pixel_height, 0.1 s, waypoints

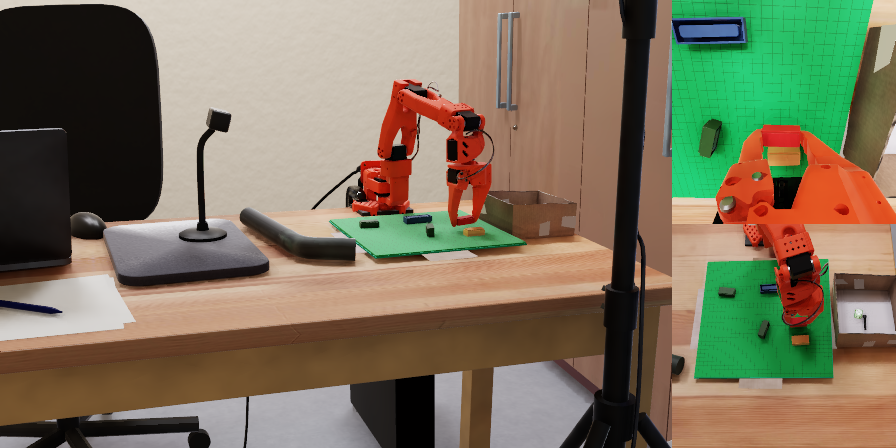R 213 328 1401, 3 100 -5, 95 -1 32, 30. Camera 352, 0 24 97, 100 0 0

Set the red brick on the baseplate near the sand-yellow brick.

R466221017500501500494
